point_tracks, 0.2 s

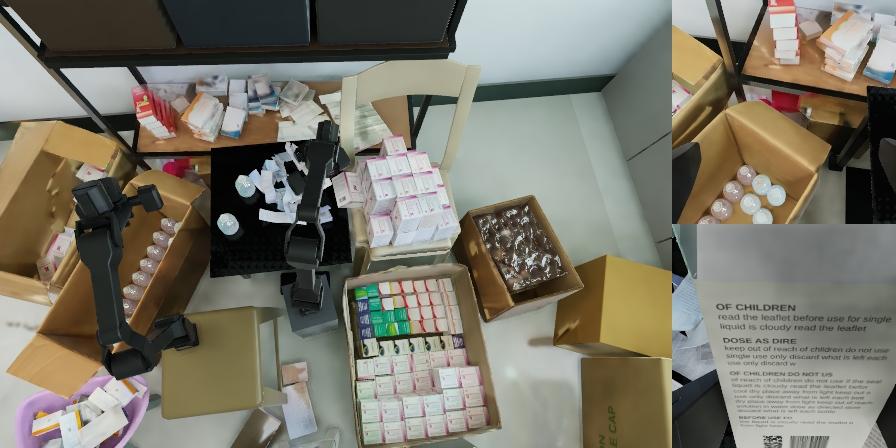R -59 -143 1242, -15 11 98, 84 -51 19, 58. L -531 -78 1047, -20 -49 85, 97 -25 9, 86. Camera 1656, 0 -31 -95
0: (321.1, 167.1, 1.124)
1: (305.4, 183.1, 1.235)
2: (327.2, 170.5, 1.249)
10: (115.3, 215.8, 0.946)
11: (148.1, 188.3, 1.052)
12: (106.1, 198.3, 1.043)

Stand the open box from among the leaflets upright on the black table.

0: (321.5, 168.0, 1.121)
1: (305.6, 182.6, 1.232)
2: (326.5, 170.5, 1.246)
10: (115.2, 215.8, 0.946)
11: (148.1, 188.3, 1.052)
12: (106.0, 198.3, 1.043)
